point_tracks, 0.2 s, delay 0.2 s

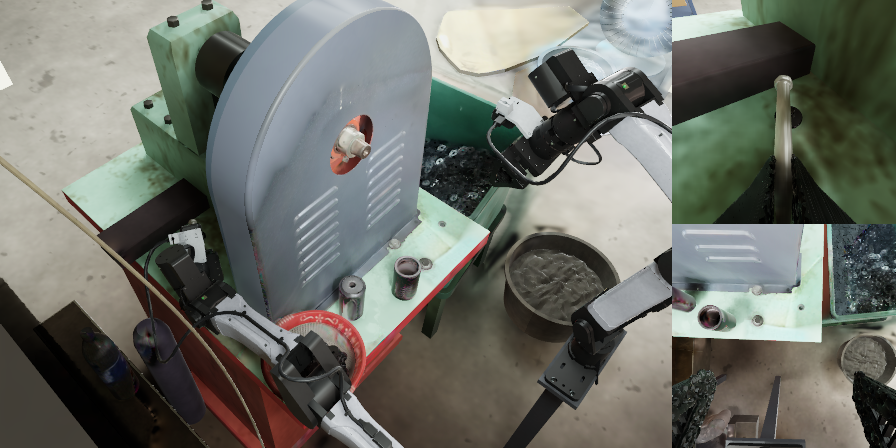R 309 -102 990, -34 32 88, 67 -57 47, 94. L -301 62 1201, -21 -42 88, 97 -21 14, 12. Camera 1006, 0 -63 -78
0: (556.6, 135.2, 0.884)
1: (492.5, 183.9, 0.963)
2: (526.2, 150.3, 1.017)
10: (195.7, 281.2, 1.095)
11: (203.6, 251.3, 1.203)
12: (188.8, 254.5, 1.198)

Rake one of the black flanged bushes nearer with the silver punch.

0: (556.7, 135.2, 0.884)
1: (492.6, 183.9, 0.963)
2: (526.2, 150.3, 1.017)
10: (197.0, 281.0, 1.095)
11: (201.9, 251.5, 1.202)
12: (192.6, 253.4, 1.199)
